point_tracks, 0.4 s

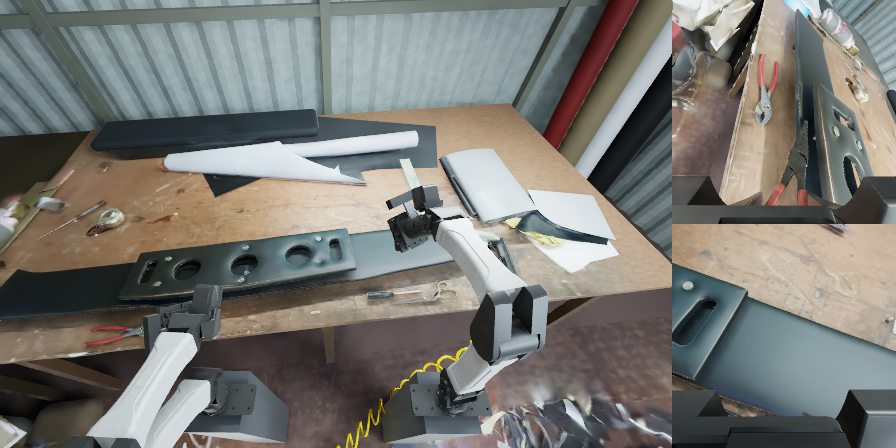R 204 67 853, -27 16 95, 87 -38 31, 38. L -423 262 790, -82 13 56, -12 -99 7, 43. Camera 872, 0 -63 -77
0: (425.7, 242.2, 0.739)
1: (395.3, 250.0, 0.844)
2: (410.6, 242.2, 0.862)
10: (209.9, 319.2, 0.723)
11: (184.8, 305.5, 0.792)
12: (186.6, 328.3, 0.788)

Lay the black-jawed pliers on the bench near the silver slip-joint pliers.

0: (425.7, 242.2, 0.739)
1: (395.1, 250.2, 0.844)
2: (410.8, 242.1, 0.863)
10: (218.2, 318.4, 0.783)
11: (191.3, 320.2, 0.838)
12: (190.9, 327.3, 0.831)
